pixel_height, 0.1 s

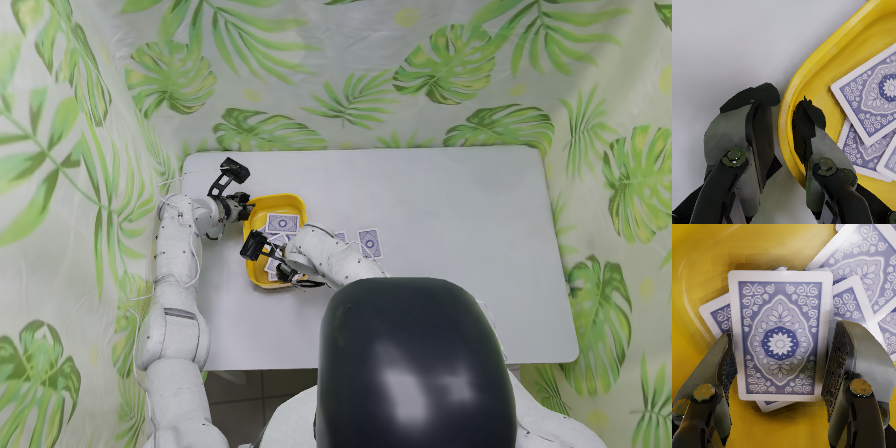R -143 1226 403, -35 92 16, 37 -2 93, 55. L -241 1199 556, 41 78 47, 83 -11 -55, 8. Camera 1251, -1 92 39, 100 1 0

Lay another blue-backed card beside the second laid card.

R284265024500500500498 L248206052500500500492
